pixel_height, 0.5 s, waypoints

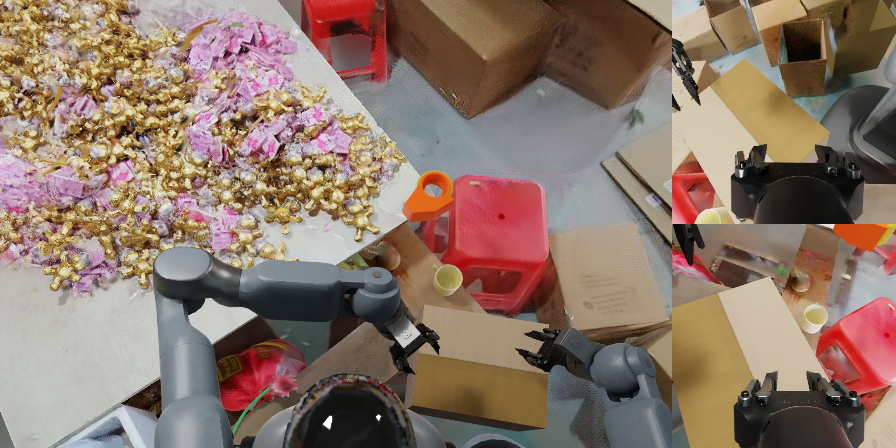R 414 1292 232, -30 89 33, 59 -10 80, 39. L 180 1256 183, 41 86 -29, -78 17 -60, 67. Camera 1595, -1 92 38, 100 2 0

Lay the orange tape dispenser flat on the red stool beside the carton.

R533327368505499500552 L391356429499504495537
